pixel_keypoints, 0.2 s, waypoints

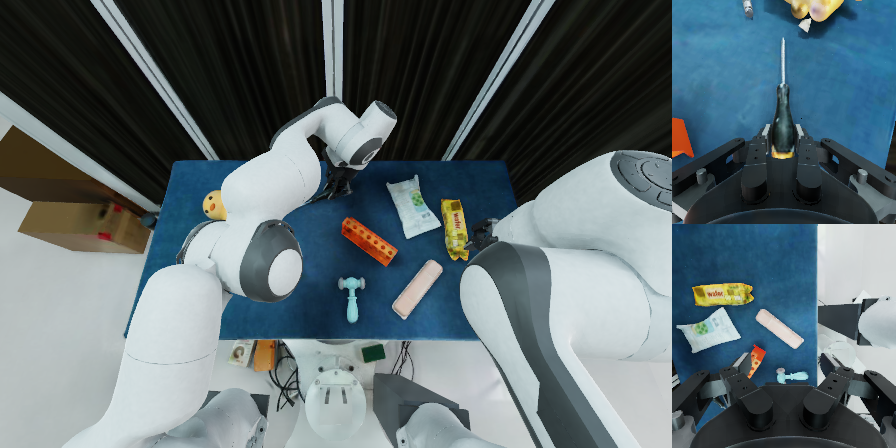R 257 89 523, 0 38 92, -8 92 -38, 85. L -19 -109 922, -44 53 73, -41 -84 36, 28. Camera 829, 0 -40 -92

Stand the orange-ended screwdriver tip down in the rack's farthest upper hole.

L511412489493446485495453495
